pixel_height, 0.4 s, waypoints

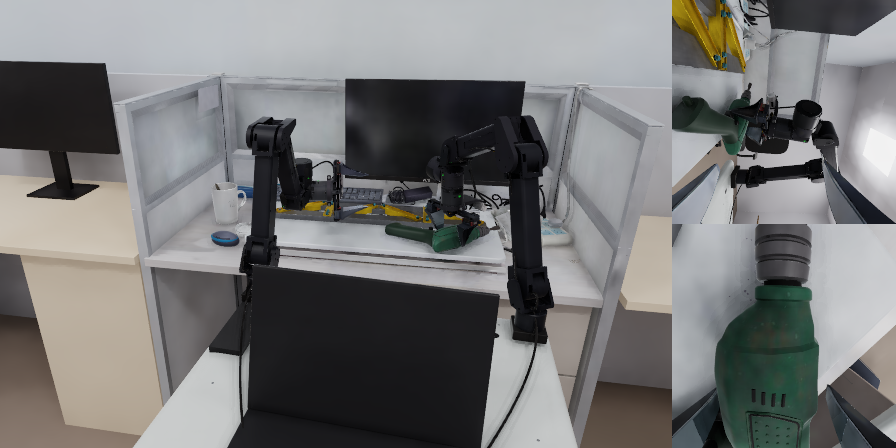R 317 557 1237, 10 99 4, 50 -1 -87, 88. L 80 458 1324, 100 -1 -1, -1 -99 14, 87. Camera 593, 0 39 92, 100 -1 0

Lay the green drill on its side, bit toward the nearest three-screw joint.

R451242019500499500500 L363191135500500500501
